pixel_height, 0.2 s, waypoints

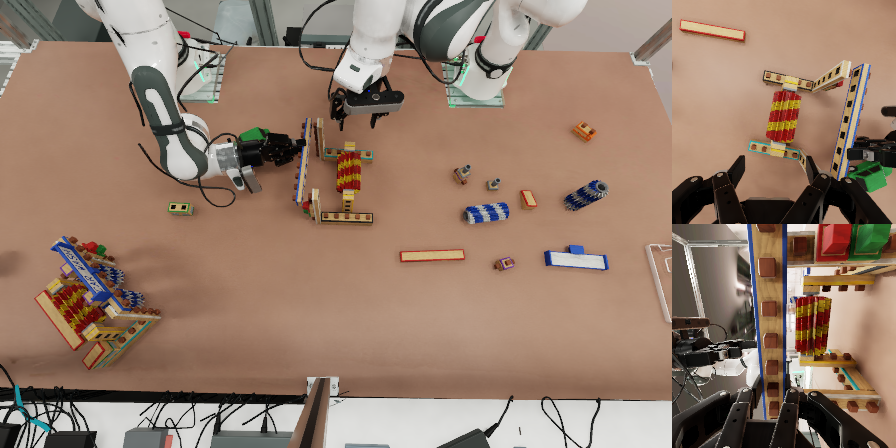R -92 762 487, 98 0 18, 0 100 1, 31. L 54 686 497, -7 99 -13, -98 -9 -15, 80. Camera 935, 0 95 32, 100 0 0

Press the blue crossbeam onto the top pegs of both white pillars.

R302145177500500500469 L333118240493509494501
